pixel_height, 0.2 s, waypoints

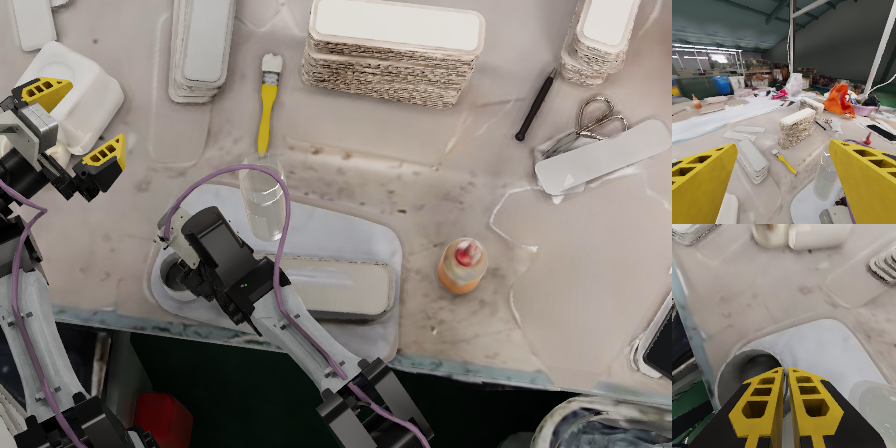R -193 1411 399, -48 77 41, 60 -5 80, 4. L -281 1098 481, 71 0 70, 70 -2 -71, 94. Camera 1476, 1 95 30, 100 -1 0

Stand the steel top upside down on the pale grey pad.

R196252064502503499518 L090115378500500500501
